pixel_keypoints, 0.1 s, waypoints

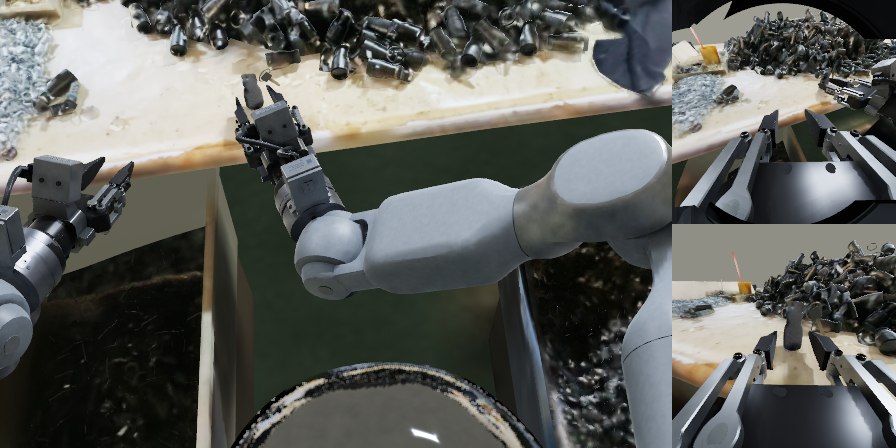R -114 -177 1079, -38 -73 57, 91 -38 13, 45. L -277 -73 967, 25 -59 77, 97 18 -18, 39. Camera 854, -7 -51 -86

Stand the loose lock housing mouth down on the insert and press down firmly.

R448398500396325500442298500 L230496500303418499257405500
